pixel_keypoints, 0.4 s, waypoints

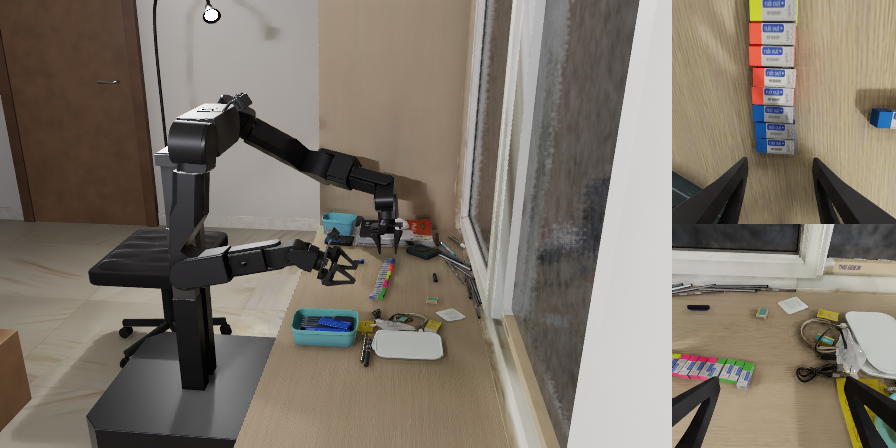R 45 138 1688, 94 35 2, -9 31 -95, 99. L 174 88 2014, 5 99 15, -97 2 25, 50. Camera 813, 0 -94 -34

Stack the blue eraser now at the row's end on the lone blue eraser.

R476552499 L552489499544542499563542500
